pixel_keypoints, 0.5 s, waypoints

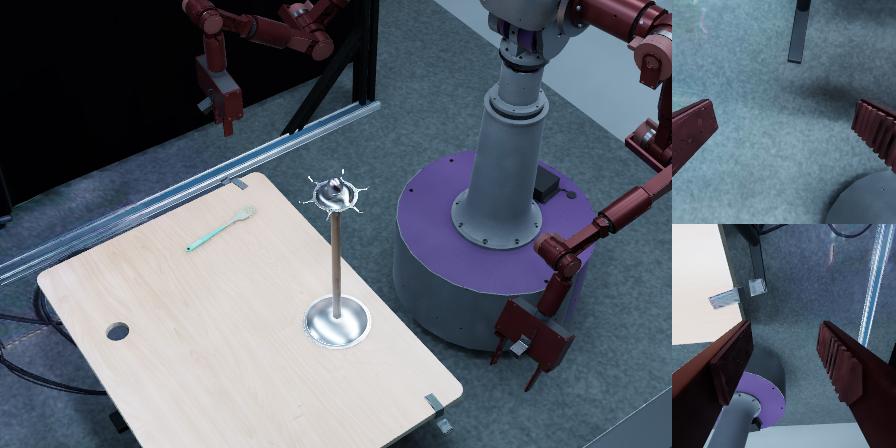R -271 -239 2322, 0 68 73, -49 -64 60, 43. L 403 340 2196, -34 84 42, -69 -53 49, 92. Base. Camera 1654, 0 -68 -73

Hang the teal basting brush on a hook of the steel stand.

R384295500393363501384343499 L697659500656699500694743500 B526500526
